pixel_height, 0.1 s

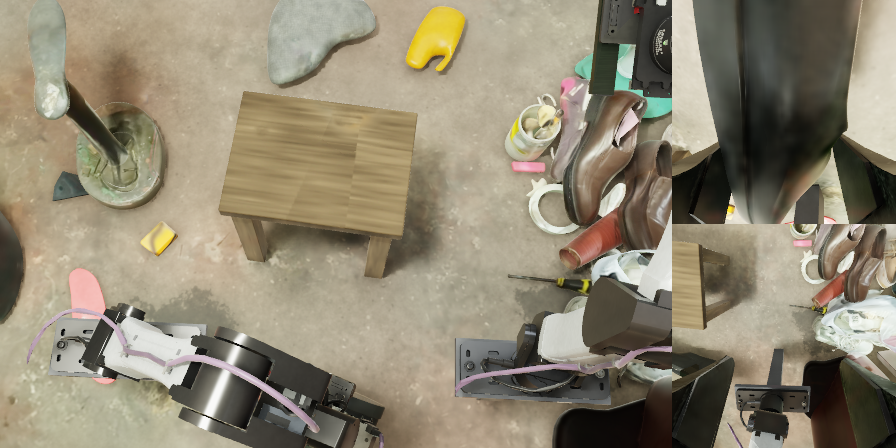R 327 686 378, 2 88 48, 100 1 -5, 87. L -52 1176 71, 28 96 7, -36 17 -92, 75. Camera 1292, 0 95 30, 100 0 0

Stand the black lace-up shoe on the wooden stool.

R637083606 L305398127498496499475
